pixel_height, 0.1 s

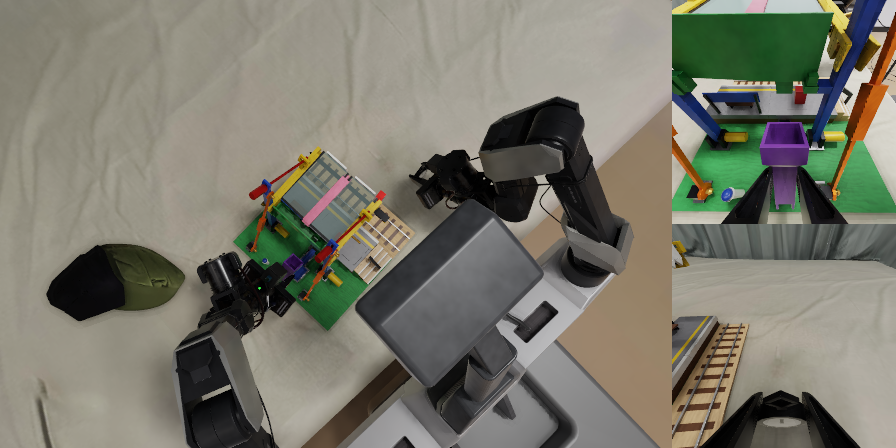R 179 963 318, -47 72 50, 72 -1 70, 33. L -103 975 102, 41 80 45, 74 0 -67, 19. Camera 1060, 0 98 21, 100 0 0

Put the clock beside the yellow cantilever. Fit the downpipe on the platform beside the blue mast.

R414178113503497506467 L290269082500500500481
